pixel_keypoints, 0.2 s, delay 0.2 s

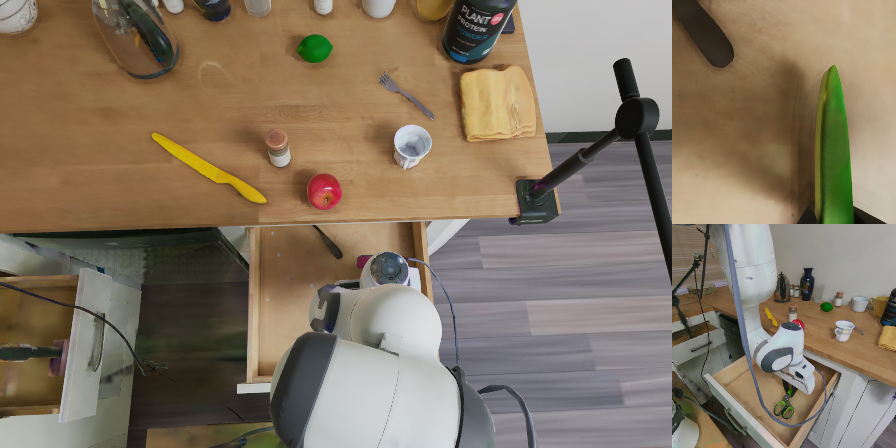R 92 185 1082, -2 30 95, 100 -3 3, 20. Camera 1456, 2 -30 -95

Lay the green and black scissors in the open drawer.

R541594515532605514539604513
